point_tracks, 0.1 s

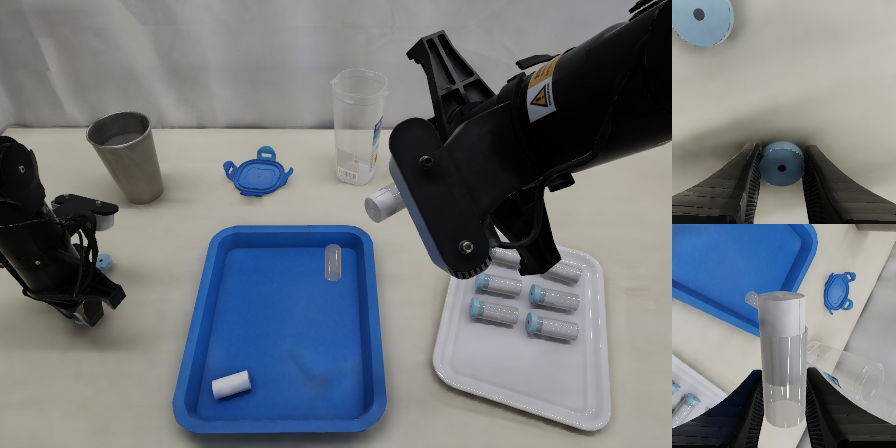R 69 -32 356, -37 17 91, -45 -89 -1, 22. L -313 106 564, -1 70 71, 94 26 -24, 24. Camera 506, 1 -68 -73
0: (545.0, 126.1, 0.246)
1: (436.3, 206.9, 0.356)
2: (412.1, 159.1, 0.356)
10: (38.4, 244.8, 0.478)
11: (97.0, 315.1, 0.559)
12: (68.3, 304.5, 0.569)

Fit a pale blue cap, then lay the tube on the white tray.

0: (545.1, 126.4, 0.246)
1: (430.0, 194.5, 0.356)
2: (418.4, 171.6, 0.356)
10: (33.5, 235.9, 0.468)
11: (86.1, 305.4, 0.551)
12: (72.9, 300.5, 0.556)
